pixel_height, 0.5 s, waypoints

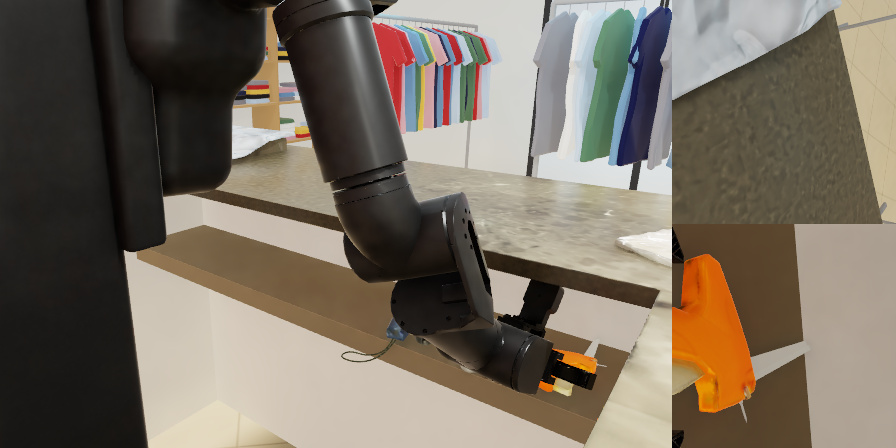R 407 535 844, 63 50 59, 68 0 -73, 95. L -382 78 1178, 70 59 41, 49 2 -87, 105. Camera 554, 0 30 96, 100 0 0

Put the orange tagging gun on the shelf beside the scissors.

R512395038505493496499
